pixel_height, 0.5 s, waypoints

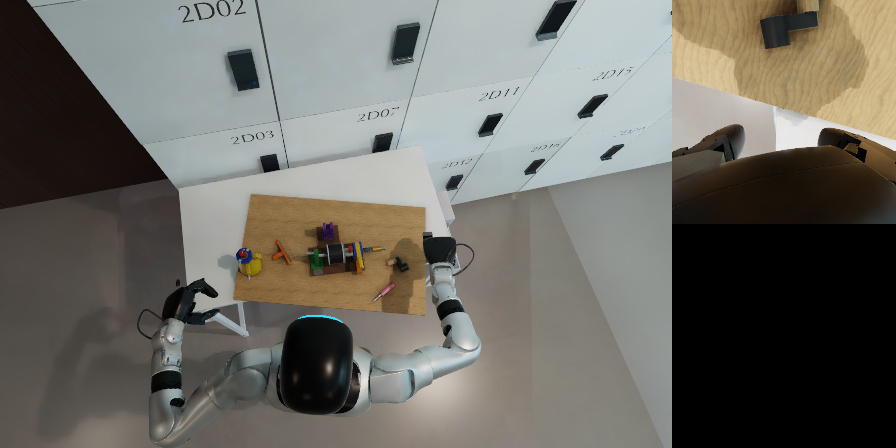R 287 1121 338, 0 100 7, -24 -7 97, 56, tips -29 50 137, -31 116 129, -55 42 57. L -293 1046 191, 81 56 15, -16 -3 99, 27, tips 26 64 128, 31 101 127, 56 43 50. Camera 1181, 1 93 36, 100 -1 0

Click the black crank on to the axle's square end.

R409259045480506572506t500501500i500499500 L215303135500500500505t500500500i500500500
